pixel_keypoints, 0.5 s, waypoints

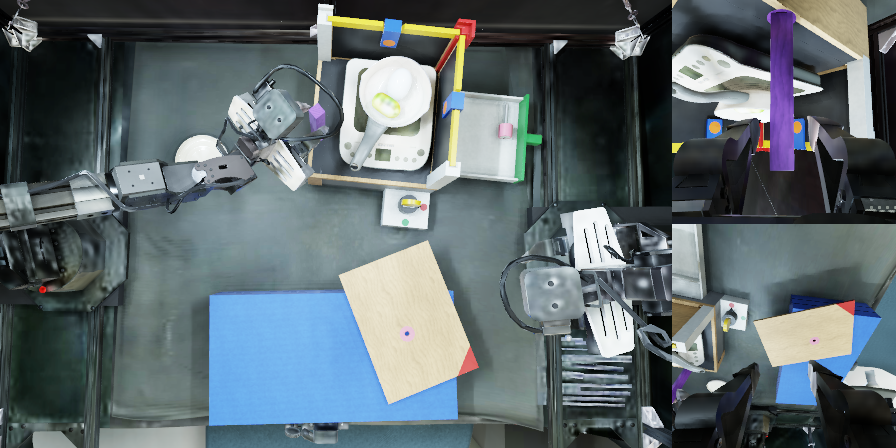R 247 71 553, -34 13 93, 14 99 -8, 45. L -35 -163 686, 65 -51 56, -64 -77 4, 37. Camera 848, 2 -8 -100

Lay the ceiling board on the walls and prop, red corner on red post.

R785583500690546500700623500 L403403468452330470478376469
